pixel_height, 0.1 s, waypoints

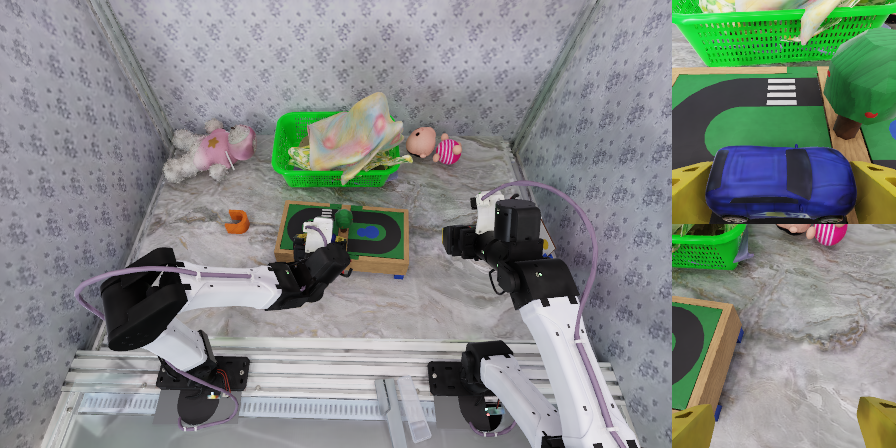R 275 644 417, -6 64 77, 100 -1 9, 70. L -40 748 461, 10 43 90, 99 0 -11, 67. Camera 869, -1 83 56, 100 1 0

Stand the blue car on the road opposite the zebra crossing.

R468230225500499500499 L323239115500501500459
